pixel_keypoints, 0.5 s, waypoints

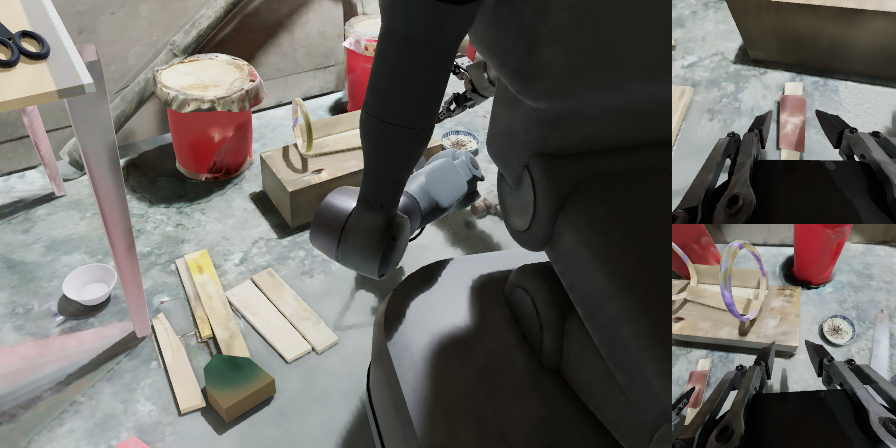R 252 -245 1453, -38 30 87, 79 -39 48, 44. L 76 -1 1355, -43 29 86, 75 -41 51, 61. Camera 921, 0 -77 -64

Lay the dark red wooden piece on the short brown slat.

R638304500597349499619335501 L578459462562474467532499464
